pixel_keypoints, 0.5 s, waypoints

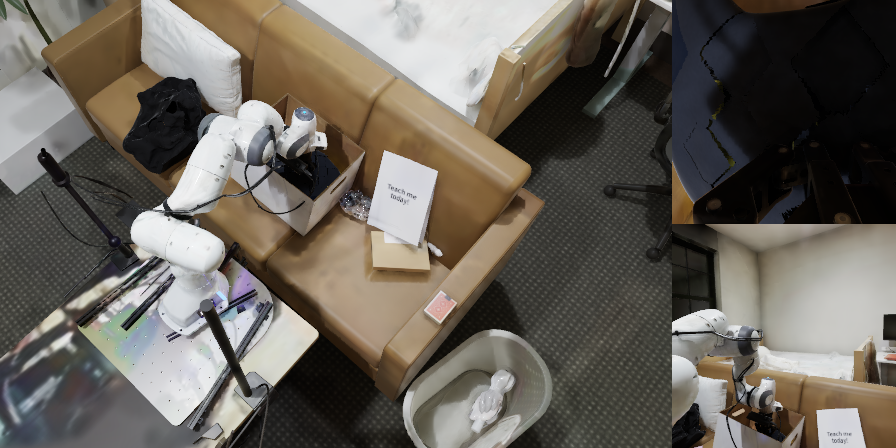R -137 -209 2211, -9 48 87, -79 -57 23, 16. Camera 1993, 0 -46 -89

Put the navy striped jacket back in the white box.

R466395508473428506458413510
